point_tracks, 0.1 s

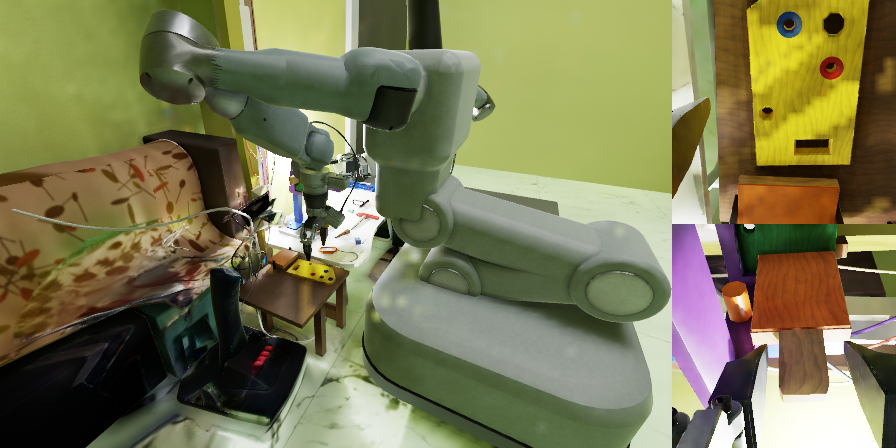R -39 -193 1137, -88 22 -42, 1 -88 -47, 38. L -56 81 915, -1 89 46, -41 41 -81, 89. Camera 567, -1 -89 -46
0: (353.9, 164.8, 1.187)
1: (325.0, 177.4, 1.151)
2: (324.9, 161.6, 1.123)
10: (315.7, 214.2, 0.861)
11: (307.2, 261.9, 0.871)
12: (324.8, 243.4, 0.960)

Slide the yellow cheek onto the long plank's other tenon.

0: (353.9, 164.8, 1.187)
1: (325.0, 177.5, 1.151)
2: (324.8, 161.6, 1.123)
10: (315.5, 217.2, 0.862)
11: (307.3, 265.0, 0.871)
12: (324.9, 246.1, 0.961)
